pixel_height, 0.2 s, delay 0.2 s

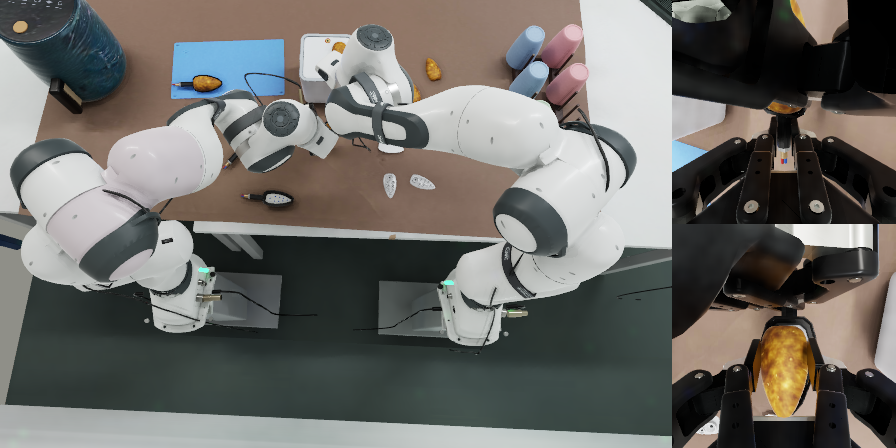R -1 1035 528, -23 97 -3, -6 2 100, 39. L -44 1073 528, 17 91 38, 15 35 -92, 15. Camera 1145, 0 97 24, 100 0 0

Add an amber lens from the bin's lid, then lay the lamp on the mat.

R332124109502501499461 L318131073500500500485
